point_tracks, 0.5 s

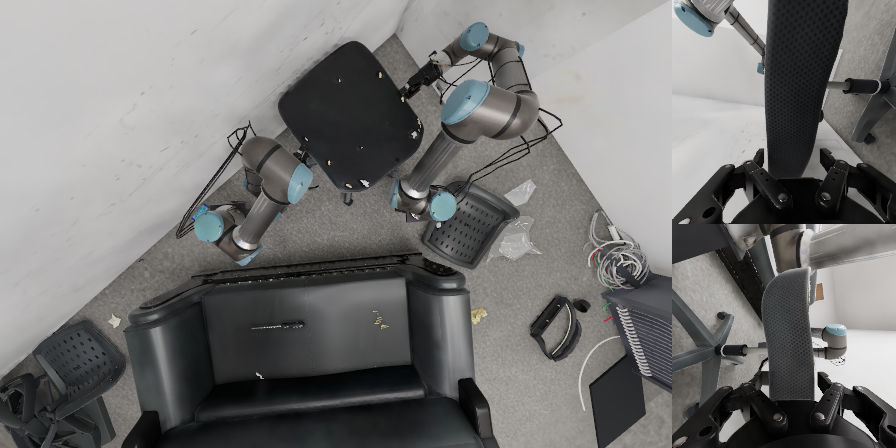R 255 -511 1023, -79 58 20, -18 10 -98, 88. L -124 -313 1050, 48 -88 -1, 5 2 100, 88. Camera 1526, 4 11 -99
0: (424.3, 77.6, 0.999)
1: (398.0, 103.0, 1.076)
2: (399.8, 92.7, 0.970)
10: (292.5, 174.3, 1.051)
11: (308.3, 152.8, 1.104)
12: (303.8, 144.7, 0.997)

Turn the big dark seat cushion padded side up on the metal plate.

0: (415.6, 88.4, 1.016)
1: (388.6, 111.1, 1.081)
2: (391.5, 99.7, 0.974)
10: (293.3, 162.6, 1.052)
11: (315.3, 146.1, 1.102)
12: (311.9, 137.6, 0.994)
